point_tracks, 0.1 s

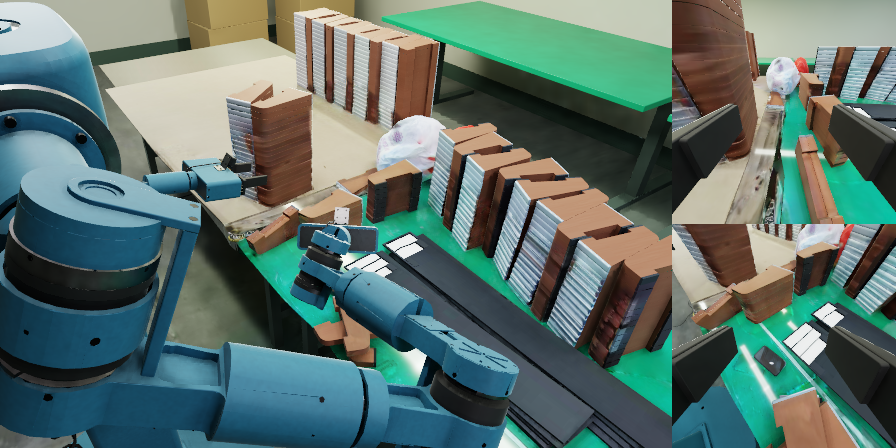R 14 25 1036, 7 -1 100, 100 5 -7, 72. L -201 -123 1236, 79 -16 59, 59 46 -66, 72. Camera 801, 0 -82 -58
0: (338.9, 238.2, 0.916)
1: (320.8, 234.7, 1.039)
2: (365.3, 237.2, 1.033)
10: (207.9, 179.0, 1.165)
11: (263.2, 181.4, 1.205)
12: (245.3, 166.5, 1.266)

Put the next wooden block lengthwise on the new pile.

0: (339.0, 238.1, 0.916)
1: (320.9, 234.7, 1.039)
2: (365.2, 237.2, 1.033)
10: (207.9, 179.0, 1.165)
11: (263.2, 181.3, 1.205)
12: (245.3, 166.4, 1.266)
